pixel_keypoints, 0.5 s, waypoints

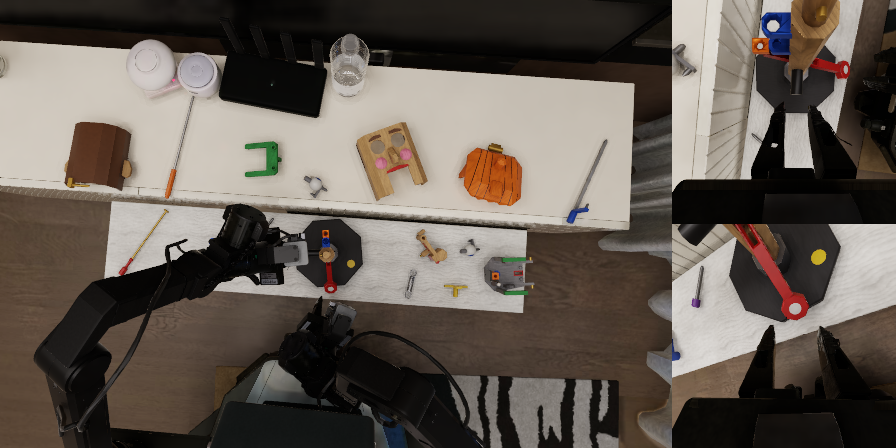R -16 177 899, 5 -64 76, 87 40 28, 36. L -82 59 839, 58 -2 81, 9 100 -4, 22. Camera 870, -1 -5 -100

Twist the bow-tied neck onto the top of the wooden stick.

R500668485482605504514608494 L415551500460557500459530500
